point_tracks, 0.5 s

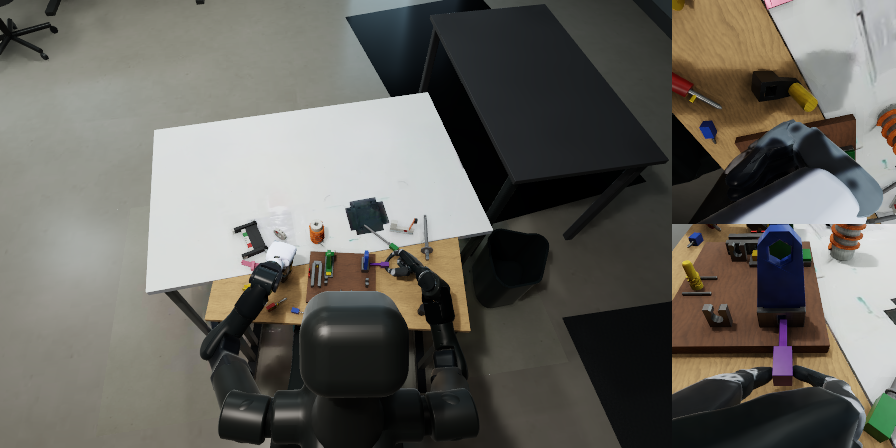R 175 142 1374, -83 26 49, 5 -85 53, 15, tips -22 108 163, -23 144 179, -27 98 112, -47 103 114, -64 103 107. L -154 139 1316, 28 58 77, 31 -81 50, 0, tips 47 118 156, 48 146 158, 42 111 103, 62 113 95, 77 117 89. Camera 1272, 0 -52 -85
0: (418.5, 257.5, 1.315)
1: (386.3, 269.5, 1.365)
2: (386.2, 260.5, 1.383)
3: (-0.022, 0.108, 0.163)
4: (-0.023, 0.144, 0.179)
5: (-0.027, 0.098, 0.112)
6: (-0.047, 0.103, 0.114)
7: (-0.064, 0.103, 0.107)
10: (275.2, 246.7, 1.224)
11: (290.7, 263.3, 1.321)
12: (288.5, 268.5, 1.311)
13: (0.047, 0.118, 0.156)
14: (0.048, 0.146, 0.158)
15: (0.042, 0.111, 0.103)
16: (0.062, 0.113, 0.095)
17: (0.077, 0.117, 0.089)

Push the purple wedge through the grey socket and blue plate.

0: (419.3, 256.9, 1.316)
1: (387.1, 267.3, 1.369)
2: (386.9, 262.1, 1.380)
10: (300.5, 237.5, 1.273)
11: (309.6, 256.0, 1.370)
12: (307.5, 260.7, 1.359)
